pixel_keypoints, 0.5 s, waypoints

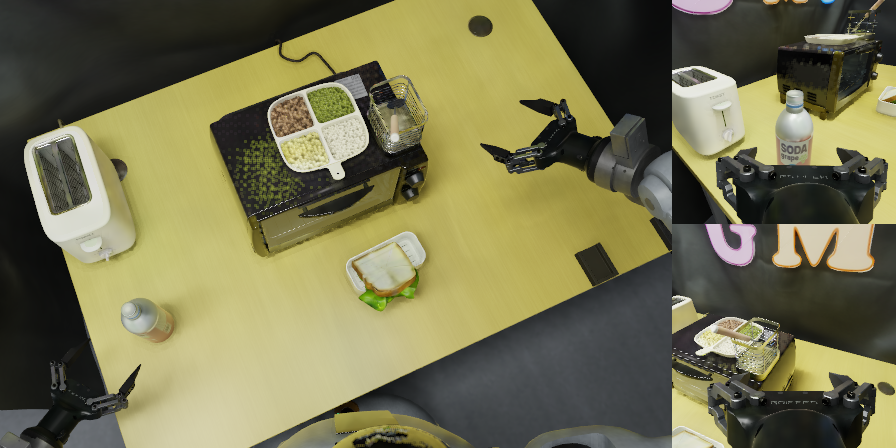R 266 -164 1010, -64 -40 66, 67 -71 23, 101. L -384 221 1087, 39 -66 64, 90 41 -13, 102. Camera 1249, 0 -31 -95

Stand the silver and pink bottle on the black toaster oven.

R728384500639389499686311501 L267713551338656547281613547
